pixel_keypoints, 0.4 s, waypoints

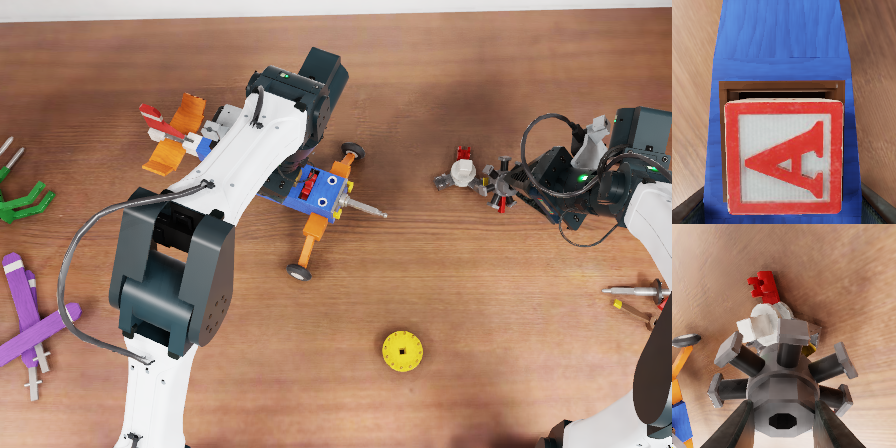R 259 -56 889, -49 -13 86, 66 59 46, 29. L -101 -75 915, -31 21 93, 37 -87 32, 56. Camera 904, -1 -36 -93

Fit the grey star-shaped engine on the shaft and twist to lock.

R750472468667435461675441450 L452384504437410496427440510
